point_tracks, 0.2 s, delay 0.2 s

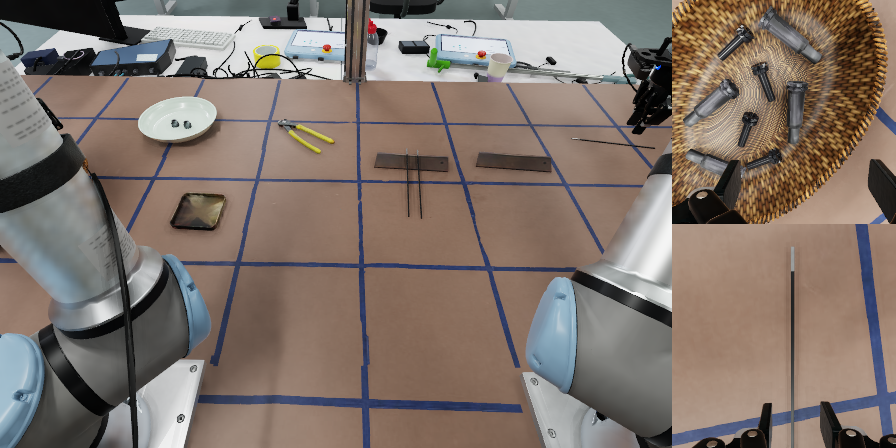R 752 -247 921, -1 65 76, 19 -74 64, 37. L -604 -130 737, -1 65 76, 75 -50 43, 88. Camera 591, 1 -65 -76
0: (669.0, 79.9, 0.830)
1: (639.7, 131.9, 0.903)
2: (632.2, 119.0, 0.939)
10: (-7.0, 105.8, 0.646)
11: (63.8, 148.5, 0.760)
12: (4.2, 171.1, 0.713)

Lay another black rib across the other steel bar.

0: (652.3, 92.0, 0.855)
1: (624.9, 141.6, 0.928)
2: (618.3, 128.9, 0.964)
10: (-7.1, 105.7, 0.646)
11: (63.9, 148.3, 0.760)
12: (3.9, 171.1, 0.713)
